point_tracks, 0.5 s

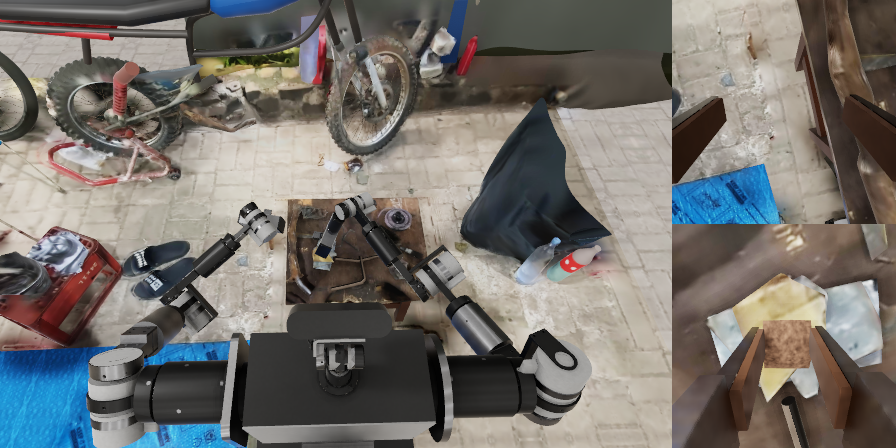R -50 96 1532, -24 46 85, 34 -78 52, 25. L -243 18 1504, 6 20 98, 98 16 -9, 70. Camera 1388, 1 -55 -84
0: (329.8, 235.6, 1.430)
1: (320.5, 254.5, 1.521)
2: (324.7, 244.7, 1.544)
10: (262.4, 222.2, 1.386)
11: (281.9, 230.9, 1.499)
12: (258.2, 226.9, 1.508)

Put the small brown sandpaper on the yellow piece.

0: (329.0, 236.5, 1.439)
1: (320.0, 254.8, 1.531)
2: (323.8, 246.0, 1.552)
10: (262.4, 222.2, 1.386)
11: (281.9, 230.8, 1.499)
12: (258.3, 226.9, 1.508)
